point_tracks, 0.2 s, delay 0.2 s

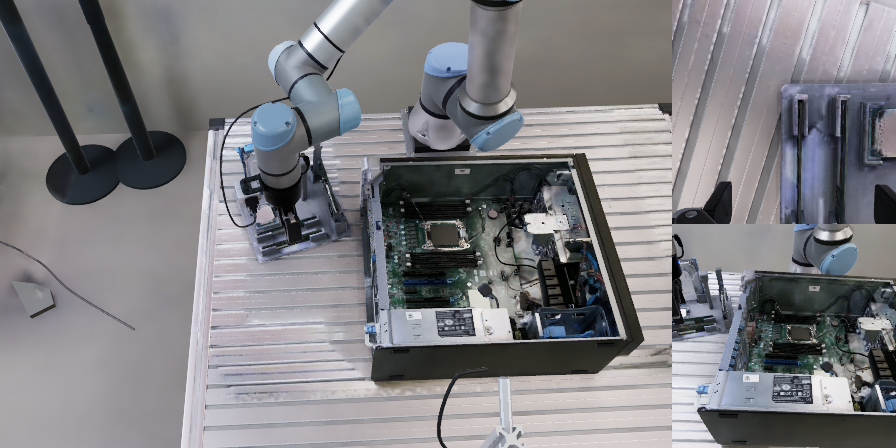R -103 3 1279, 0 56 83, -33 -78 52, 88. Camera 1158, 0 -55 -83
0: (282.7, 191.0, 1.179)
1: (294.4, 246.3, 1.250)
2: (279.3, 205.7, 1.307)

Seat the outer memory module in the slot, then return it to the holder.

0: (283.4, 191.7, 1.183)
1: (295.1, 246.8, 1.254)
2: (280.0, 206.3, 1.311)
